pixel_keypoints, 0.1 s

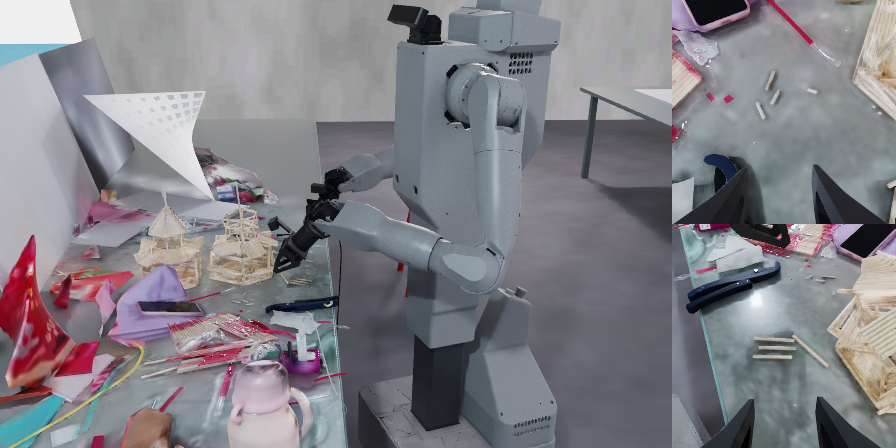R -69 13 2164, -33 72 -61, -93 -14 34, 39. L -161 117 1928, -67 68 31, 8 -34 94, 39. Camera 881, 0 -94 -34

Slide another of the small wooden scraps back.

done
